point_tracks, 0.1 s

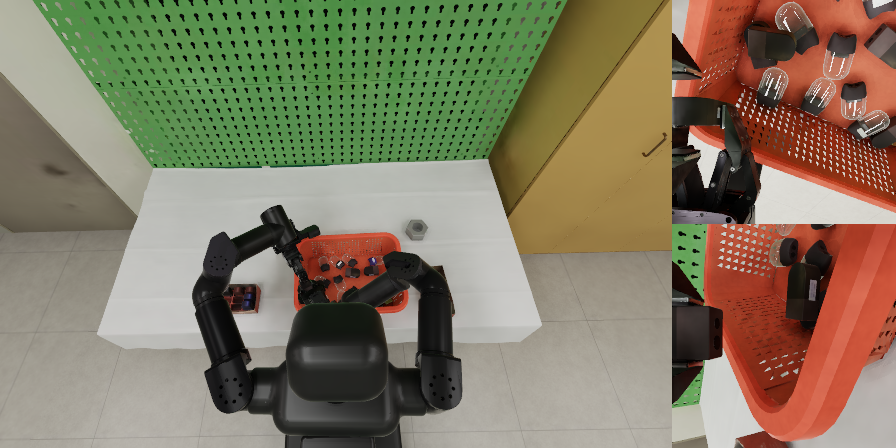R -112 237 1305, -39 -29 87, -87 43 -25, 36. L -127 199 1289, 33 85 42, 40 28 -87, 53. Camera 1403, -2 -53 -85
0: (317.3, 301.4, 1.200)
1: (313.0, 282.7, 1.312)
2: (299.8, 289.7, 1.298)
10: (290.0, 251.1, 1.239)
11: (305.4, 281.2, 1.257)
12: (299.3, 273.1, 1.321)

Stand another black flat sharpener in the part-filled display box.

0: (317.1, 301.3, 1.200)
1: (308.2, 284.7, 1.307)
2: (303.6, 287.3, 1.302)
10: (290.4, 252.6, 1.241)
11: (305.8, 282.8, 1.258)
12: (299.6, 274.5, 1.323)
